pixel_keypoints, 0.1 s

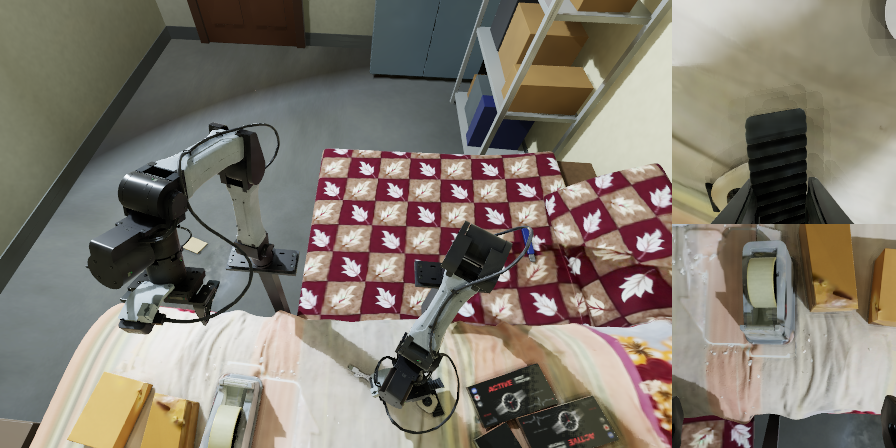R -288 168 619, -3 88 48, -100 -7 6, 98. L 195 432 878, 16 73 67, -19 -64 75, 25. Camera 1025, 0 -55 -84

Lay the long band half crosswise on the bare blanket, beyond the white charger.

R330556500 L576715463575739460579757470
